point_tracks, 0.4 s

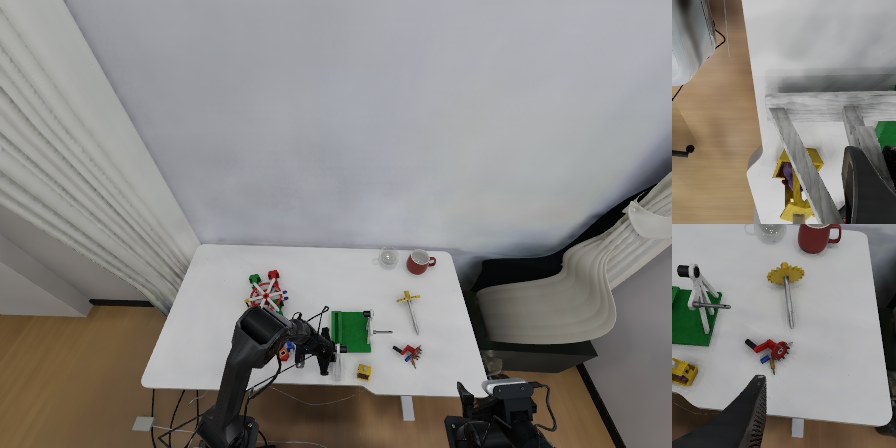R 349 385 678, -6 -13 99, 100 -6 6, 100. L -9 454 973, 39 61 69, 0 -75 66, 11. Camera 1103, 2 -66 -75
0: (517.5, 428.0, 0.559)
1: (458.1, 388.1, 0.675)
2: (506.7, 383.3, 0.682)
10: (318.1, 345.6, 0.891)
11: (333.5, 352.0, 0.983)
12: (333.5, 361.5, 0.963)

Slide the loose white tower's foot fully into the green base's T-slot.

0: (517.6, 428.0, 0.559)
1: (458.1, 388.1, 0.675)
2: (506.8, 383.3, 0.681)
10: (317.8, 342.9, 0.896)
11: (333.2, 351.3, 0.985)
12: (333.2, 357.4, 0.971)
